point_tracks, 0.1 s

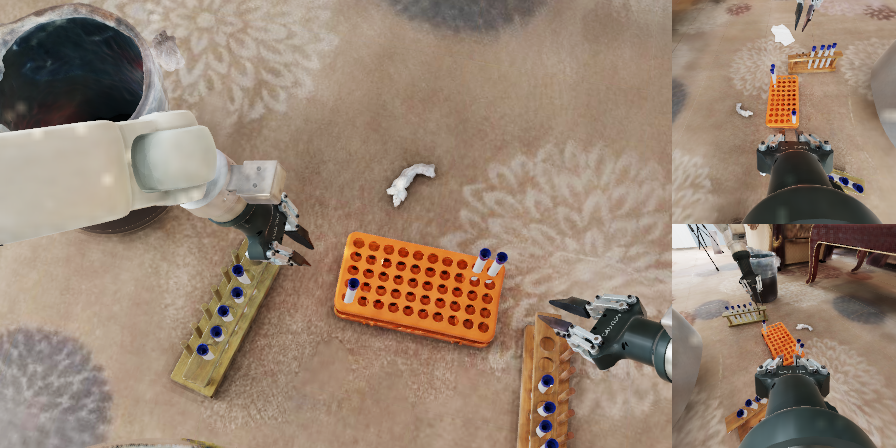R 268 109 1045, -54 -15 83, 65 -71 29, 24. L -39 41 1123, 46 39 80, -17 92 -35, 24. Camera 1212, 0 -38 -92
0: (630.3, 336.6, 0.946)
1: (540.4, 324.5, 1.039)
2: (560.5, 298.5, 1.052)
10: (259.2, 219.8, 1.027)
11: (303.8, 270.2, 1.115)
12: (309.8, 239.4, 1.130)

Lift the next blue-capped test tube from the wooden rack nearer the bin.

0: (630.4, 336.7, 0.946)
1: (540.2, 324.8, 1.039)
2: (561.0, 298.1, 1.052)
10: (246.2, 220.0, 1.024)
11: (289.5, 271.6, 1.113)
12: (296.7, 240.2, 1.128)
